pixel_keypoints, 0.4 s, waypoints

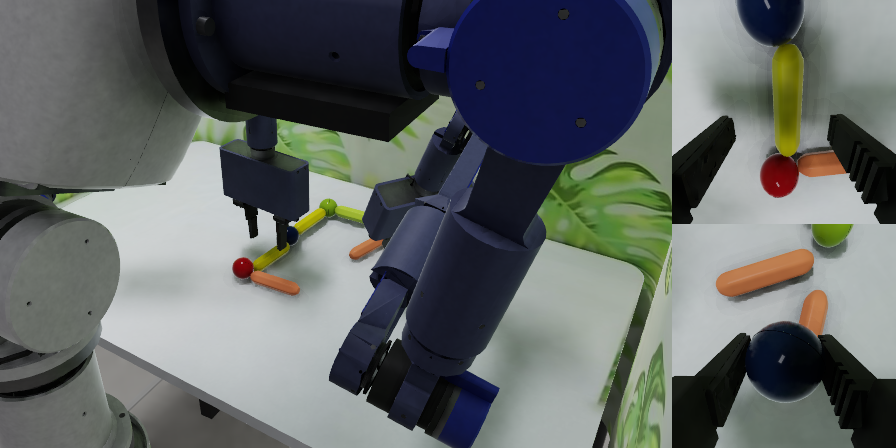R 101 26 1050, -19 54 82, 91 -22 35, 35. L -113 20 1077, -1 85 52, 81 31 -49, 53. Camera 622, 0 -86 -52

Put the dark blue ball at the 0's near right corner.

R506472418465552410486534420 L429421500450530499415507501
